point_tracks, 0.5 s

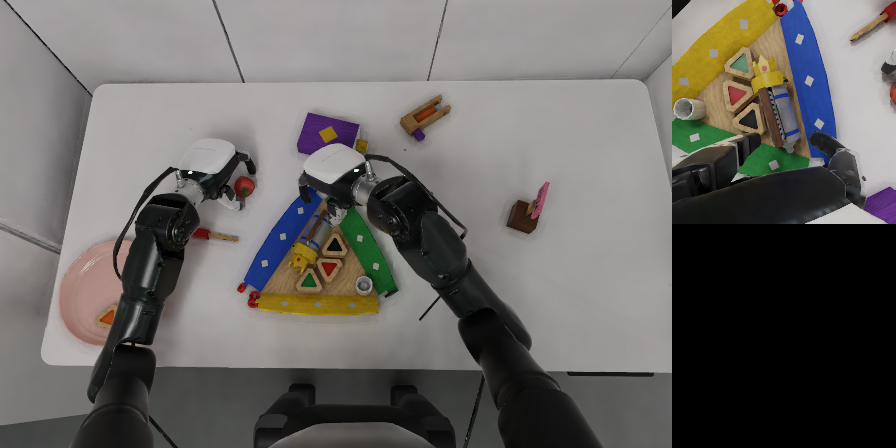R -29 -24 819, -15 57 81, -71 -63 31, 49, tips -13 117 172, -10 189 169, -14 119 104, -35 126 109, -55 129 107. L -178 -72 903, 27 37 89, 27 -92 30, 62, tips 4 108 177, 2 193 172, 10 120 106, 31 124 110, 49 127 105. Camera 849, -3 -32 -95
0: (328.9, 164.3, 0.722)
1: (333.3, 222.5, 0.808)
2: (306.2, 198.2, 0.830)
3: (-0.013, 0.117, 0.172)
4: (-0.010, 0.189, 0.169)
5: (-0.014, 0.119, 0.104)
6: (-0.035, 0.126, 0.109)
7: (-0.055, 0.129, 0.107)
10: (213.0, 156.3, 0.796)
11: (251.3, 168.5, 0.915)
12: (237.3, 206.1, 0.891)
13: (0.004, 0.108, 0.177)
14: (0.002, 0.193, 0.172)
15: (0.010, 0.120, 0.106)
16: (0.031, 0.124, 0.110)
17: (0.049, 0.127, 0.105)

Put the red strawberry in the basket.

0: (328.7, 164.4, 0.722)
1: (334.5, 223.8, 0.807)
2: (304.7, 197.2, 0.831)
3: (-0.013, 0.118, 0.172)
4: (-0.010, 0.188, 0.169)
10: (213.1, 156.9, 0.797)
11: (249.8, 173.8, 0.913)
12: (239.3, 201.9, 0.895)
13: (0.003, 0.116, 0.176)
14: (0.001, 0.184, 0.172)
